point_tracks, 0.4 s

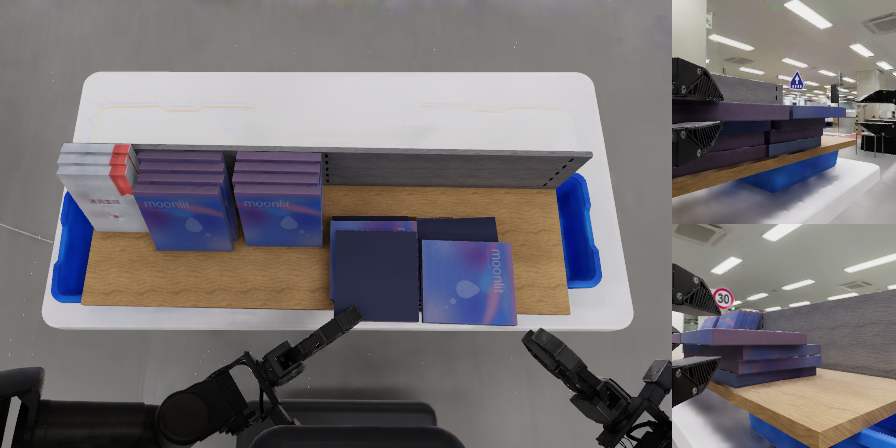R 333 191 823, -69 -69 21, 1 29 96, 38. L 28 158 835, 83 -53 17, 1 31 95, 19. Camera 1002, 0 -30 -95
0: (593.1, 393.1, 0.797)
1: (542.3, 337.0, 0.795)
2: (529.0, 339.5, 0.851)
10: (292.8, 358.1, 0.816)
11: (352.3, 318.7, 0.854)
12: (352.8, 315.8, 0.817)

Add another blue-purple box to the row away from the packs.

0: (583.0, 395.0, 0.796)
1: (532.8, 337.9, 0.795)
2: (520.2, 340.3, 0.850)
10: (272.8, 364.9, 0.761)
11: (337.2, 323.4, 0.798)
12: (337.2, 320.3, 0.780)
